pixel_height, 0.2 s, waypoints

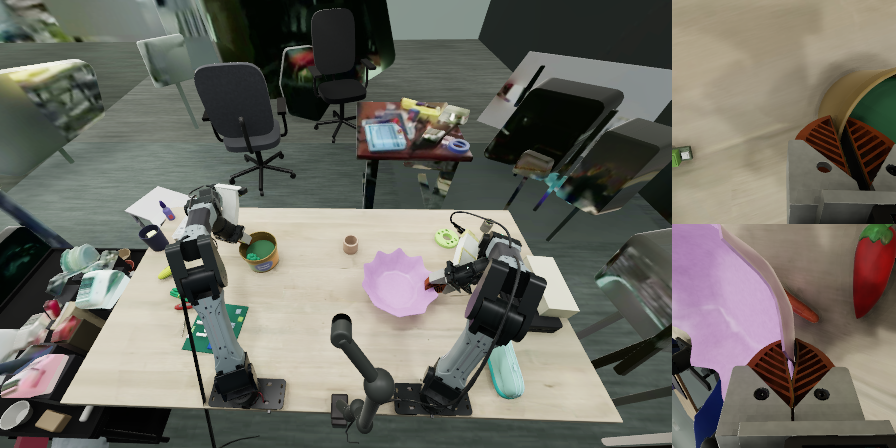R 281 779 405, -66 75 7, 74 67 -12, 5. L -350 796 604, 23 94 25, 92 -12 -37, 6. Camera 877, -1 75 66, 100 1 0

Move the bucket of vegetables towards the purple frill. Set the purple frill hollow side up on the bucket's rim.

R429288098500500500495 L244239101505500501494
